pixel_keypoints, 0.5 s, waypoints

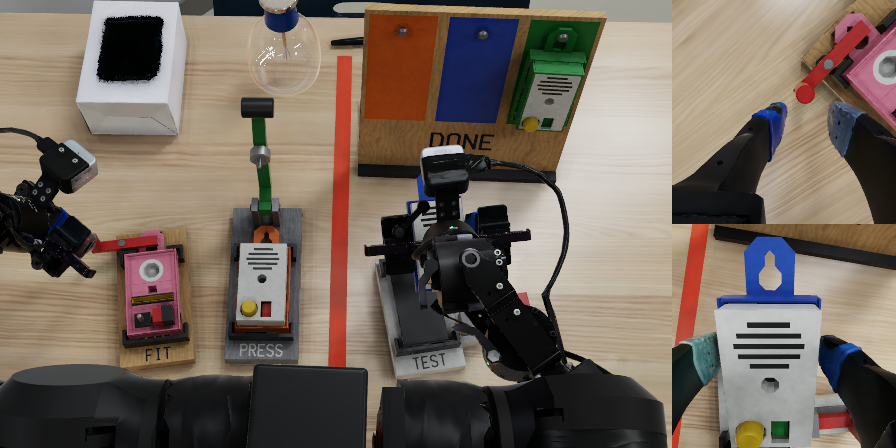R 111 1 989, -2 -21 98, 99 -10 0, 60. L -291 11 1018, 27 10 96, 77 57 -28, 27. Camera 1012, 0 -42 -91

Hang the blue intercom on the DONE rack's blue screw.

R631515508603391471640390470 L181501501261535500229496501
